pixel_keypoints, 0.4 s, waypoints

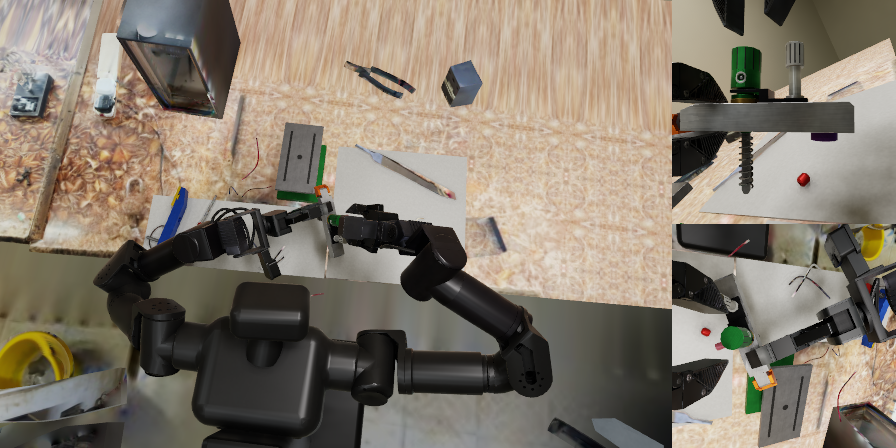R 35 -1 1262, -46 -10 88, 14 -99 -4, 47. L -29 -44 1342, 86 -30 40, -44 -7 90, 26. Camera 1445, 0 -28 -96

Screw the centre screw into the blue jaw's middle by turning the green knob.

R539506506512521507515476506 L451497500491473491495474508
